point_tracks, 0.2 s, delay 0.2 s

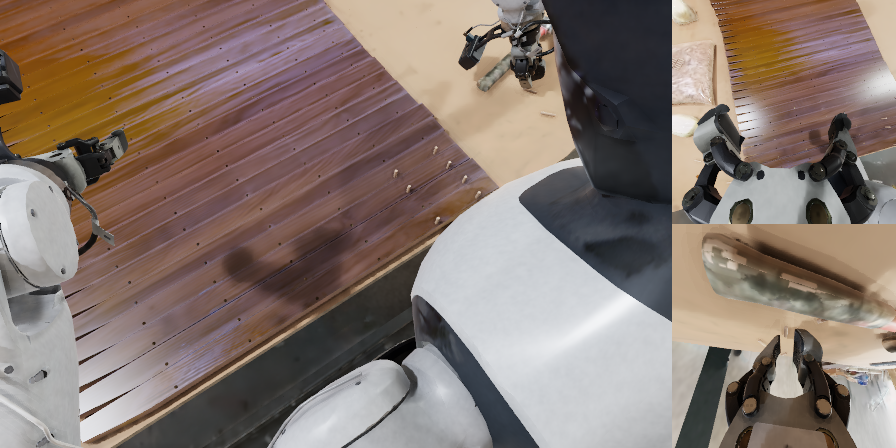R 404 -299 1031, 36 55 76, 38 -83 42, 17. L -311 -82 561, -26 -41 87, 95 -29 14, 120. Camera 807, 1 -45 -89
0: (524.5, 33.7, 0.940)
1: (526.2, 88.0, 1.023)
2: (530.1, 75.5, 1.038)
10: (35.5, 189.2, 0.456)
11: (126.2, 136.2, 0.571)
12: (0.8, 169.4, 0.551)

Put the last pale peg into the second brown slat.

0: (522.9, 35.8, 0.946)
1: (524.2, 90.2, 1.028)
2: (528.4, 77.5, 1.044)
